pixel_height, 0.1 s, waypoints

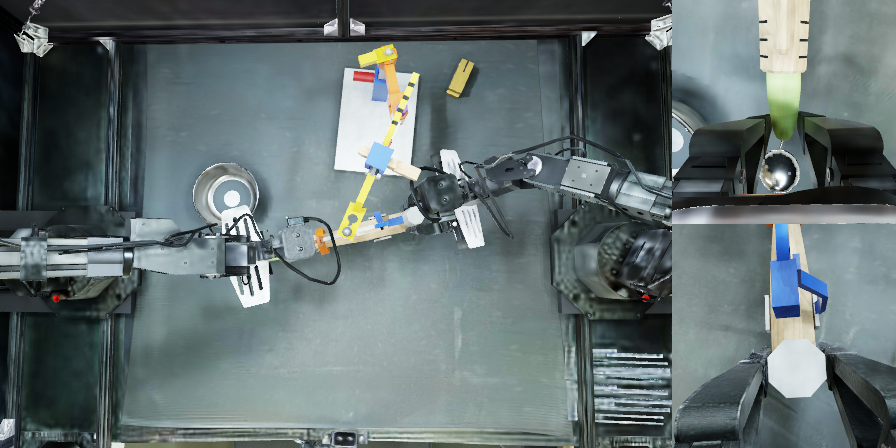R 101 752 69, -71 67 -23, -24 7 97, 28. L -148 796 7, 13 99 1, 24 -3 -97, 17. Camera 855, -2 100 8, 100 2 0

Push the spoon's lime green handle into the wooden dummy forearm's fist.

R408220102500499500472 L271253069501499495483
